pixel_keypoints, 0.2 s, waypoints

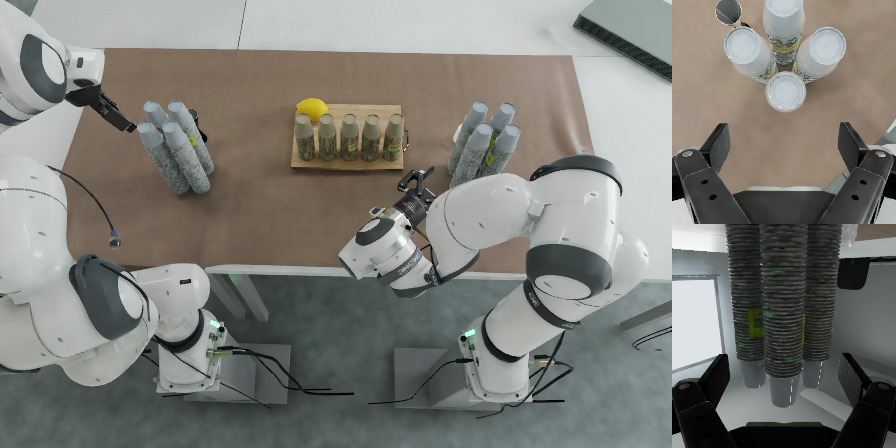R 275 -112 1128, 73 -61 31, -69 -65 33, 83. L -477 -236 1012, 20 26 94, 68 65 -32, 83. Camera 1130, -1 -44 -90

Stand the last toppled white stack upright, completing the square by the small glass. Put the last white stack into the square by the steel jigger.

R577476500624451501595416499 L252301504304365502277323504
